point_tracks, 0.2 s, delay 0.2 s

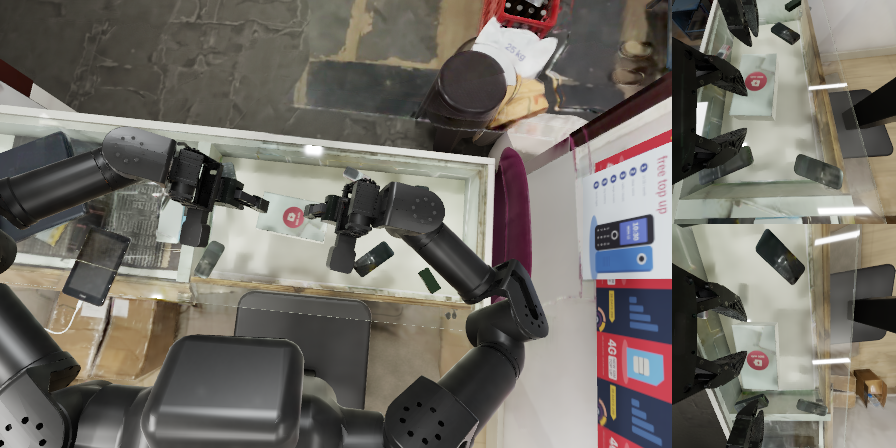R -31 -12 922, -32 8 94, -93 -24 -29, 55. L -204 -39 927, 29 21 93, -94 -14 32, 59. Camera 1006, 1 -15 -99
0: (339.3, 213.6, 0.809)
1: (337.5, 222.6, 0.933)
2: (308.9, 215.3, 0.911)
10: (226.7, 194.6, 0.815)
11: (240.2, 206.4, 0.940)
12: (267.7, 210.3, 0.915)

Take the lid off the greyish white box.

0: (338.4, 213.6, 0.810)
1: (334.7, 222.0, 0.933)
2: (310.3, 215.7, 0.914)
10: (232.0, 192.4, 0.815)
11: (247.4, 204.9, 0.937)
12: (269.9, 208.1, 0.917)
